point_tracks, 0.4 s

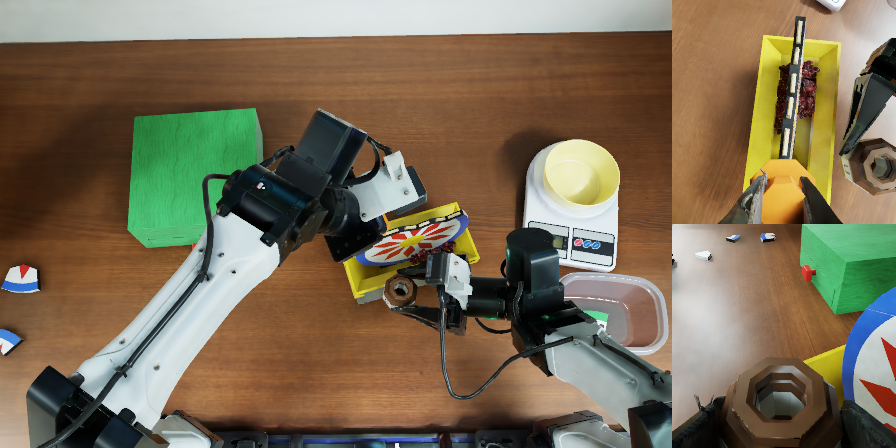R 96 99 805, -93 -3 36, 17 -92 36, 47. L 52 -5 734, 53 9 85, 37 87 -32, 18. Camera 906, -1 -35 -94
0: (488.7, 299.5, 0.762)
1: (399.6, 315.4, 0.793)
2: (405.5, 270.6, 0.817)
10: (326.0, 210.4, 0.632)
11: (381.4, 232.8, 0.728)
12: (370.0, 207.9, 0.740)

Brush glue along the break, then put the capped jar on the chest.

0: (488.7, 299.5, 0.762)
1: (400.1, 311.6, 0.795)
2: (405.1, 274.1, 0.815)
10: (334.0, 207.9, 0.638)
11: (386.1, 227.6, 0.735)
12: (379.0, 211.5, 0.743)
